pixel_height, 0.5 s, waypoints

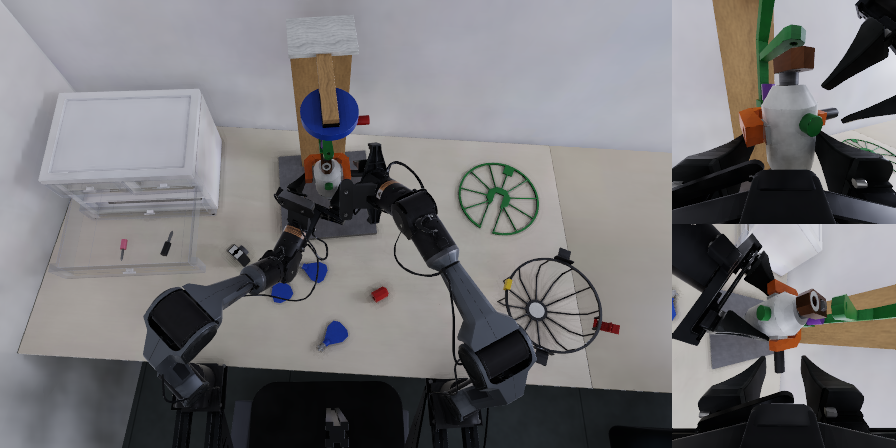R 64 782 427, -36 65 67, -3 -72 69, 44. L -10 831 440, 41 -3 91, 91 -2 -41, 73. Camera 1088, 2 93 37, 100 -2 0

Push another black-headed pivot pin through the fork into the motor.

R370187286508519522536 L320194242496502503499
